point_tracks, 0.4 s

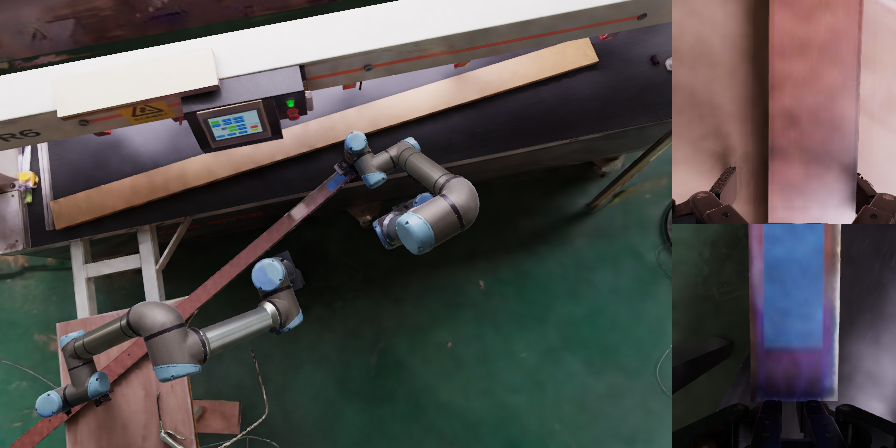R 71 -226 1744, 0 16 99, -65 -75 12, 14. L -879 603 1616, 0 15 99, -65 -75 12, 88. Camera 1701, 0 -15 -99
0: (354.7, 159.7, 1.625)
1: (356.2, 171.8, 1.741)
2: (350.7, 165.6, 1.746)
10: (85.7, 390.3, 1.498)
11: (95.8, 371.7, 1.622)
12: (112.5, 394.2, 1.610)

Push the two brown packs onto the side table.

0: (349.3, 162.6, 1.623)
1: (351.2, 174.5, 1.739)
2: (345.7, 168.4, 1.743)
10: (86.5, 392.8, 1.497)
11: (96.4, 374.0, 1.622)
12: (113.4, 396.4, 1.610)
